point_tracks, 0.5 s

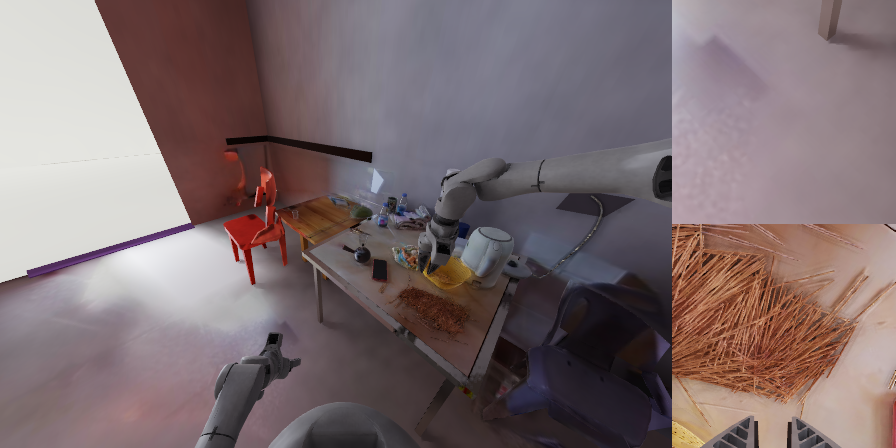R 328 167 701, 7 75 66, -95 -16 28, 14. L -208 541 760, 0 50 86, 100 2 0, 119. Base. Camera 660, 0 -87 -50
0: (434.6, 247.8, 0.622)
1: (430.8, 270.8, 0.696)
2: (420.7, 268.7, 0.706)
10: (275.4, 364.4, 0.657)
11: (301.1, 361.0, 0.760)
12: (266.0, 360.2, 0.761)
base: (0.000, 0.000, 0.000)

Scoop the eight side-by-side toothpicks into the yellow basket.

0: (434.6, 247.7, 0.622)
1: (430.9, 270.8, 0.696)
2: (420.6, 268.6, 0.706)
10: (275.4, 364.4, 0.657)
11: (301.0, 361.0, 0.760)
12: (266.0, 360.2, 0.761)
base: (0.025, 0.002, 0.019)
